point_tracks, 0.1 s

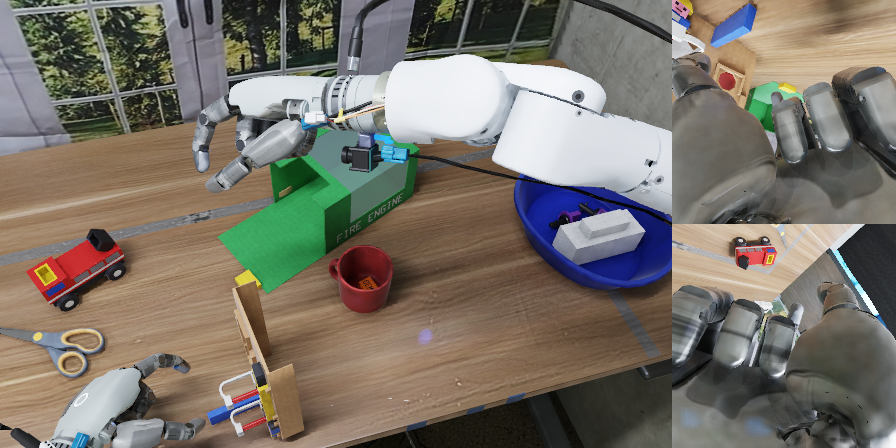R -134 -52 621, -57 73 36, 42 65 -64, 22, tips -55 -145 232, -52 -176 233, -23 -143 136, -2 -144 133, 17 -151 126. L -203 240 794, 57 33 75, -41 -68 61, 73, tips -86 122 221, -89 208 221, -45 148 126, -24 150 123, -4 157 116. Camera 852, 0 -61 -79
0: (269.8, 82.4, 0.578)
1: (203.9, 163.7, 0.635)
2: (215.2, 187.4, 0.608)
3: (-0.055, -0.145, 0.232)
4: (-0.052, -0.176, 0.233)
5: (-0.023, -0.143, 0.136)
6: (-0.002, -0.144, 0.133)
7: (0.017, -0.151, 0.126)
10: (110.1, 390.9, 0.703)
11: (178.0, 372.3, 0.822)
12: (195.3, 432.1, 0.765)
13: (-0.086, 0.122, 0.221)
14: (-0.089, 0.208, 0.221)
15: (-0.045, 0.148, 0.126)
16: (-0.024, 0.150, 0.123)
17: (-0.004, 0.157, 0.116)

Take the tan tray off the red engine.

0: (269.9, 82.3, 0.578)
1: (203.8, 163.1, 0.635)
2: (215.6, 187.7, 0.607)
3: (-0.055, -0.146, 0.232)
10: (112.2, 397.9, 0.705)
11: (179.6, 378.3, 0.825)
12: (197.3, 440.2, 0.765)
13: (-0.086, 0.123, 0.221)
14: (-0.089, 0.207, 0.222)
